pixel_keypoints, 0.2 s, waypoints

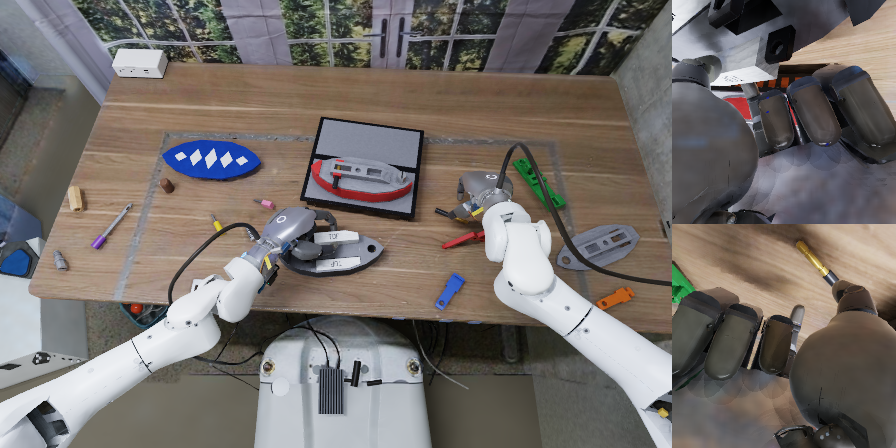R 280 -39 896, 2 42 91, -49 79 -36, 35, tips -69 -142 227, -68 -188 228, -31 -144 132, -12 -150 120, 3 -158 114. L -5 29 867, 60 29 75, -8 -91 41, 22, tips -65 148 220, -64 180 221, -29 146 128, -12 151 120, 5 160 111. Camera 855, -2 -42 -91

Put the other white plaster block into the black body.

R637434499625463498617487501t500501500i500501500 L462498506497515500499527511
